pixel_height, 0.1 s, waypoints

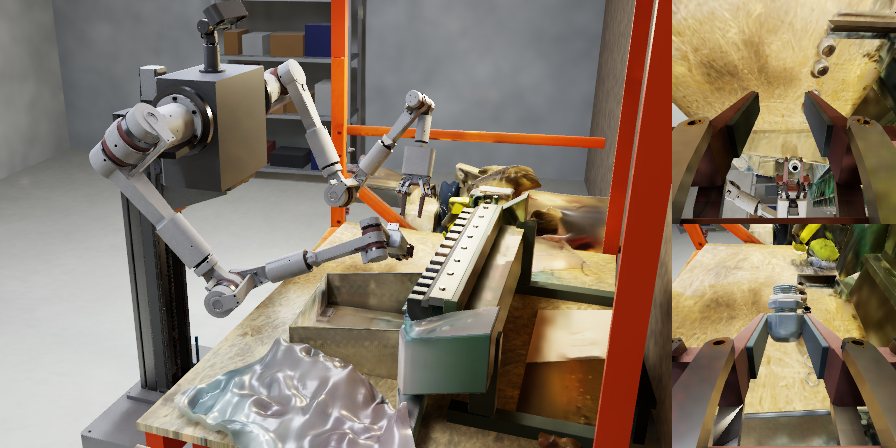R 163 729 1766, 28 55 78, 94 -1 -33, 31. L 218 702 2017, -15 89 -43, 95 0 -32, 41. Camera 869, 0 34 94, 100 0 0

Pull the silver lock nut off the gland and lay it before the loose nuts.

R395252107500499501493 L411213167500500500499
